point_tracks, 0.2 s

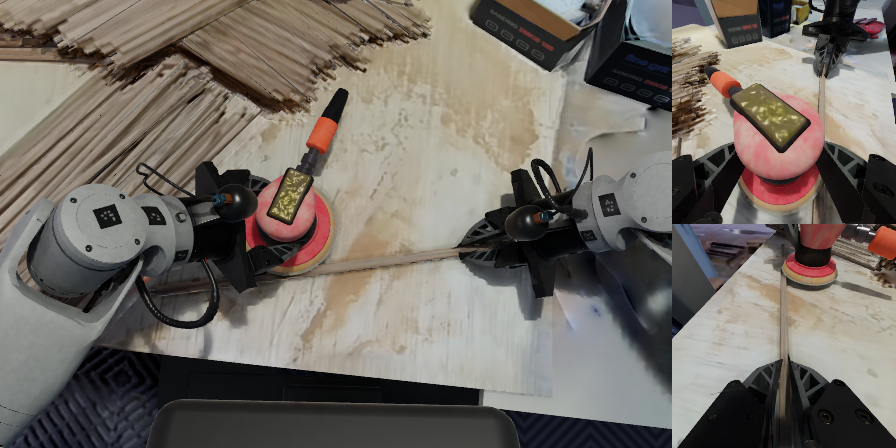R 156 33 816, -70 24 67, -13 -97 22, 11. L -55 -9 779, 67 -10 73, 37 91 -21, 64. Camera 815, 0 -21 -98
0: (550.7, 227.5, 0.736)
1: (464.0, 262.8, 0.813)
2: (459.7, 238.5, 0.820)
10: (207.5, 227.2, 0.692)
11: (302.6, 248.7, 0.771)
12: (277.7, 185.1, 0.788)

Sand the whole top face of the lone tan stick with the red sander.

0: (550.8, 227.4, 0.736)
1: (463.4, 258.5, 0.814)
2: (460.7, 242.8, 0.818)
10: (266.8, 204.5, 0.690)
11: (350.7, 205.3, 0.772)
12: (335.0, 173.9, 0.781)
